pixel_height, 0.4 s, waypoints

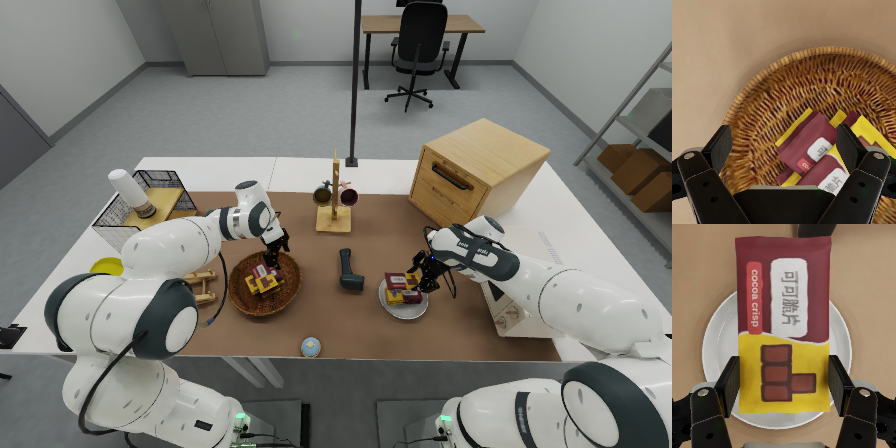R 262 863 474, -47 88 -1, -6 -2 100, 66. L -208 868 566, 19 97 -15, -25 -10 -96, 87. Camera 964, -1 76 65, 100 1 0

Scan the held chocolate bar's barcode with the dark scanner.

R408274134500504522460 L300260100498439510501
